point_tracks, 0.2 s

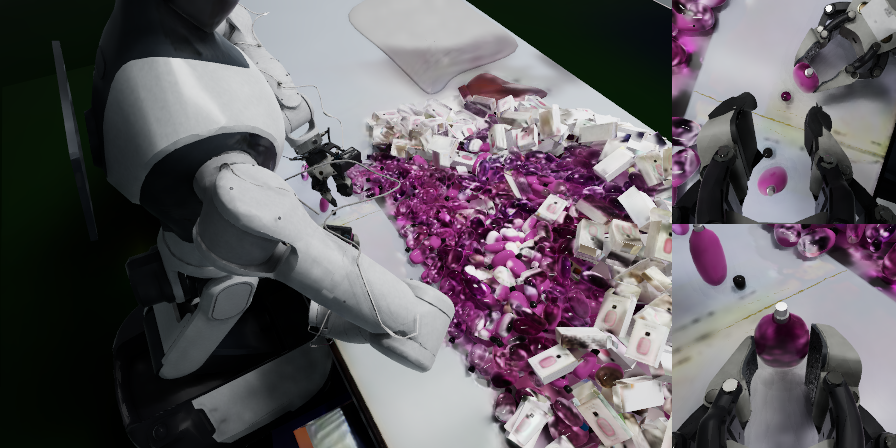R 28 41 1050, 14 -64 75, 99 10 -10, 37. L 11 -67 1011, 50 81 29, -70 58 -41, 34. Camera 919, 0 -58 -82
0: (340.5, 271.5, 0.960)
1: (336.0, 238.0, 1.053)
2: (356.6, 240.2, 1.048)
10: (316.6, 158.9, 0.976)
11: (332.8, 204.2, 1.000)
12: (347.3, 192.7, 1.022)

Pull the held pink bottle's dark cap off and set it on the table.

0: (340.6, 272.1, 0.961)
1: (342.6, 239.3, 1.053)
2: (349.9, 240.1, 1.051)
10: (316.5, 159.0, 0.976)
11: (332.7, 204.3, 1.000)
12: (347.4, 192.6, 1.022)
